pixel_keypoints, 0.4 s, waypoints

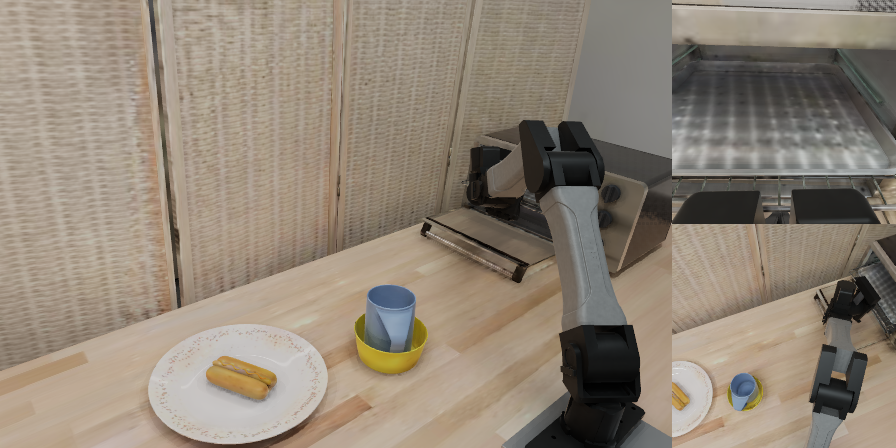R 421 -19 1215, 72 3 70, 65 33 -68, 0. Camera 557, 4 -91 -42

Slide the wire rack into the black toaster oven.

R665473526684475525691479525
